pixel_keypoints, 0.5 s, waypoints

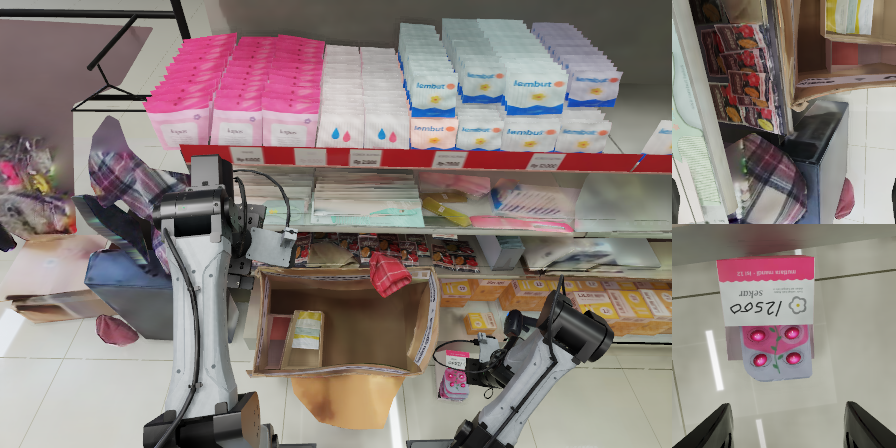R 409 432 998, 0 35 94, 99 11 -5, 51. L -160 51 643, 6 25 96, -11 96 -25, 98. Camera 1268, 2 -63 -77

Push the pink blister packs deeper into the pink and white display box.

done
